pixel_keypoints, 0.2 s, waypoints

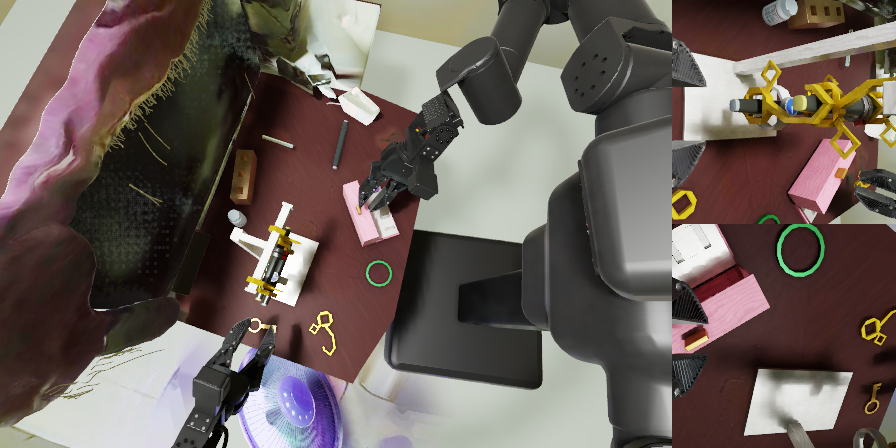R 68 -50 775, -45 56 70, -89 -33 -31, 24. L -156 210 686, 26 -57 78, 94 32 -8, 43. Camera 859, 0 -26 -97

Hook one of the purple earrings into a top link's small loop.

R562412494544469503525454509 L394737500439664500408646501
